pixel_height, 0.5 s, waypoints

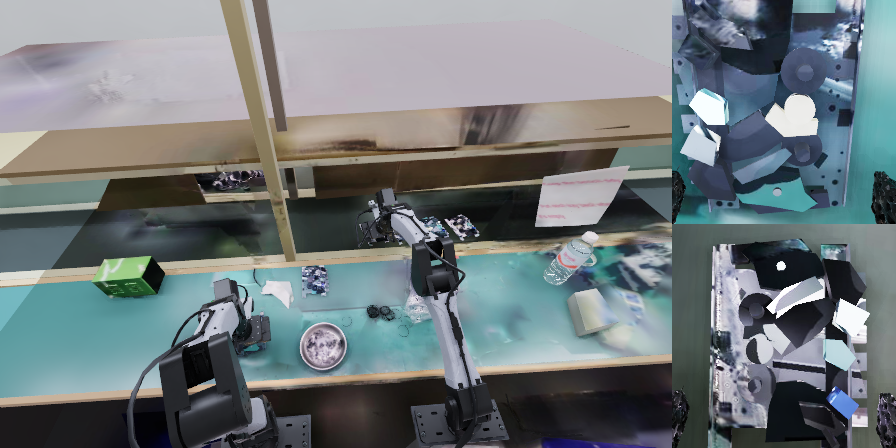R 136 832 741, -13 88 46, 96 0 28, 93. L -270 820 334, -3 99 16, 98 -1 21, 93. Camera 854, -2 72 69, 100 3 0

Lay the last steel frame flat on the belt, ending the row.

R364232099500498500501 L250340028501500500501
